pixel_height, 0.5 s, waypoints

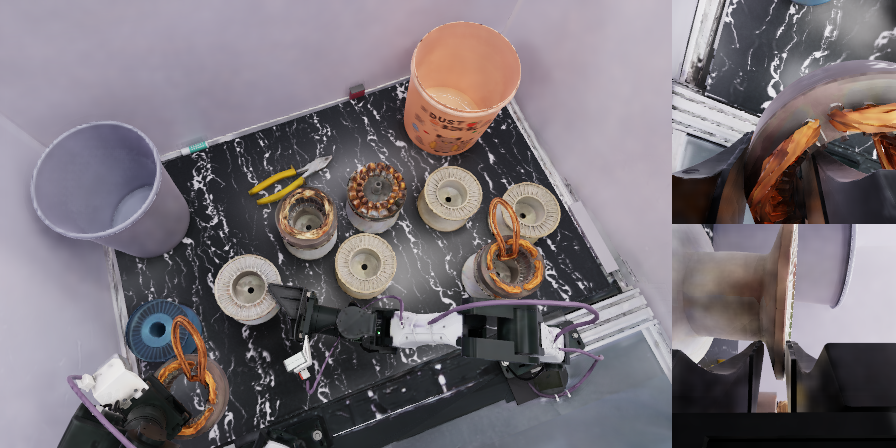R -123 900 139, -98 4 17, -4 -100 1, 15. L -290 820 -76, -29 90 32, 73 0 68, 35. Camera 1045, 0 95 31, 100 0 0

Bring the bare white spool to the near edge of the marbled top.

R281339140500470502485 L167412226500500500465
